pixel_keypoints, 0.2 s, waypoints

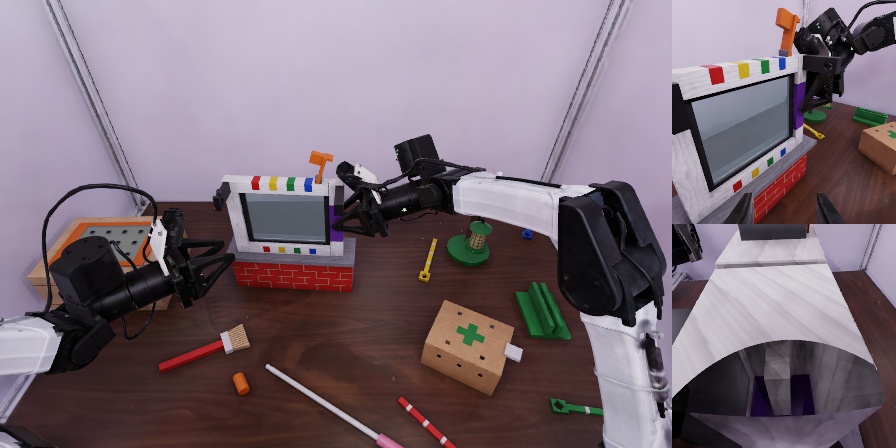R 7 -9 743, -90 27 33, 8 -65 76, 34. L -190 48 637, 80 -37 47, 60 51 -62, 38. Camera 663, -1 -77 -64

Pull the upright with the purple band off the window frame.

R563467499503506503505484496 L313591500395559499380528503
